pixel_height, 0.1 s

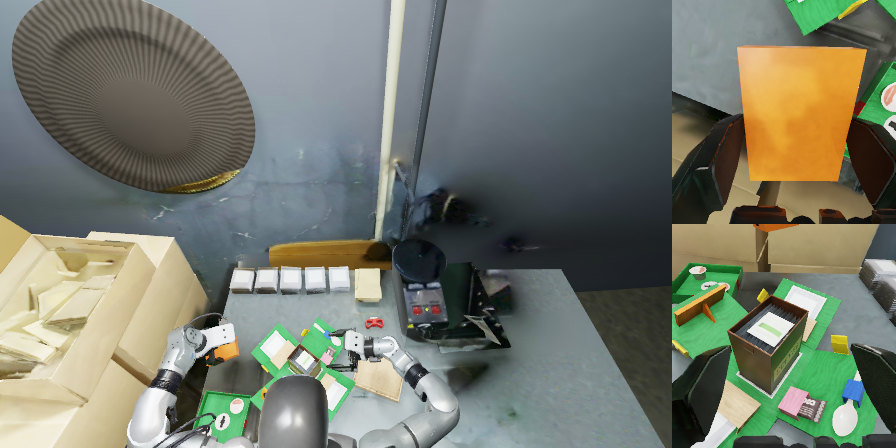R -5 920 326, -94 34 8, 7 -4 100, 81. L -325 916 326, 24 95 19, 31 11 -94, 63. Camera 1071, 1 75 66, 100 -1 0

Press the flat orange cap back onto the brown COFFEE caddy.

R331350151500500500501 L238347195515526507460
